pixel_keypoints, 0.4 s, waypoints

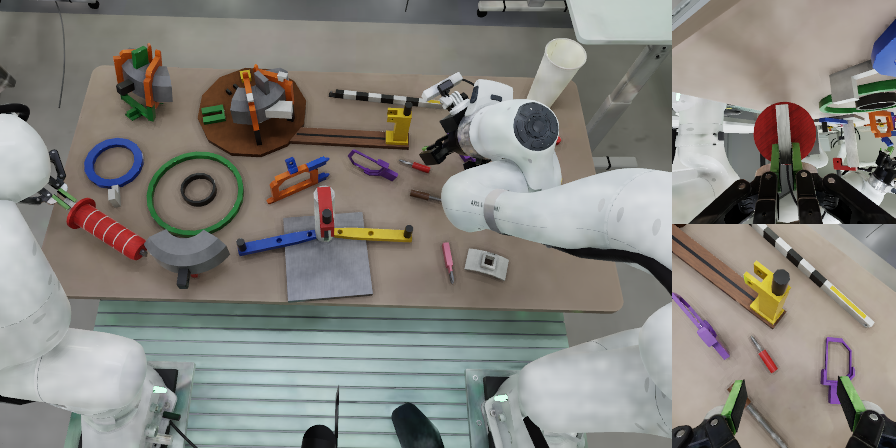R 218 -174 1090, -19 -11 98, 79 -60 8, 82. L -532 -44 1057, 69 64 34, 52 -76 38, 13. Camera 1036, 1 -44 -90

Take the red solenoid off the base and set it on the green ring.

L183412514239467510232478515
